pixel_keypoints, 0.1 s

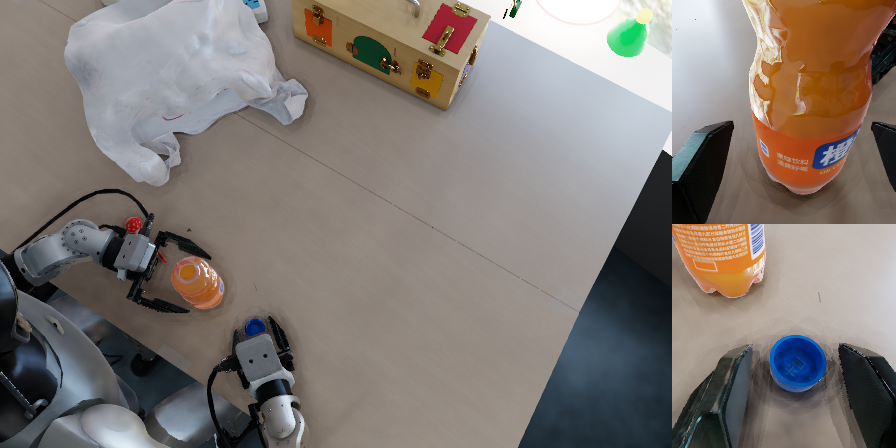R -122 159 952, -32 -69 64, 94 -34 10, 49. L -212 87 941, 92 36 12, -32 90 -30, 81. Camera 971, 0 -30 -95

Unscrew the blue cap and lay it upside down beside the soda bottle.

R441777469396683471443655472 L265534493328628492356530493
